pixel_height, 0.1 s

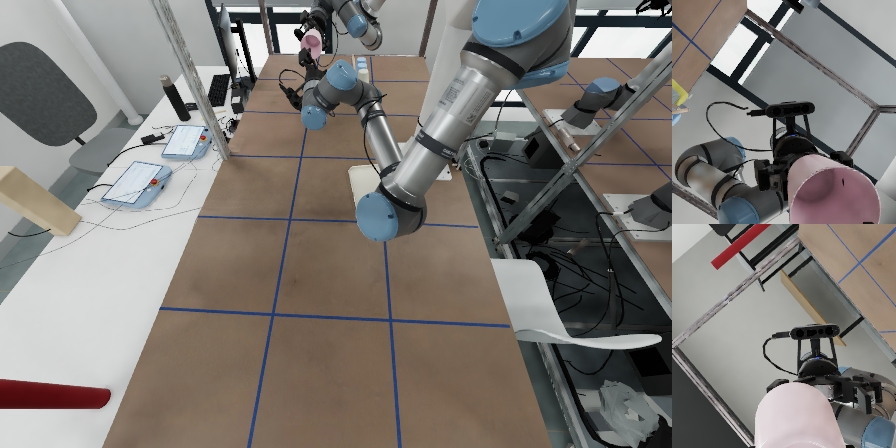R -85 394 1101, -4 0 -100, 64 77 -3, 63. L -71 425 1005, -1 -9 100, -58 -81 -8, 87. Camera 914, -1 82 58, 100 1 0

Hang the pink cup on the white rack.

R314040516502498500477 L317061490500500500501
